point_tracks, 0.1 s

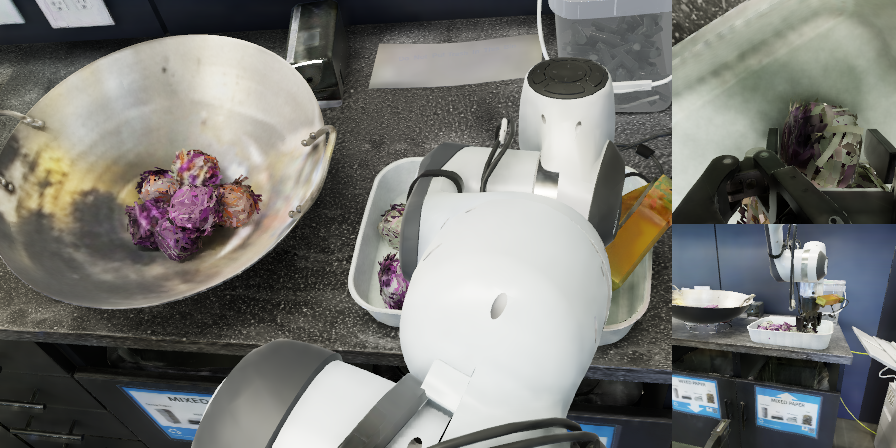R 278 71 961, 22 58 78, -68 67 -31, 66. Camera 873, -21 -59 -78
0: (563.8, 224.6, 0.867)
1: (583.3, 257.9, 0.974)
2: (542.1, 306.1, 0.948)

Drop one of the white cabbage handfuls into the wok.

0: (562.8, 224.2, 0.872)
1: (572.3, 268.8, 0.973)
2: (551.0, 293.4, 0.959)
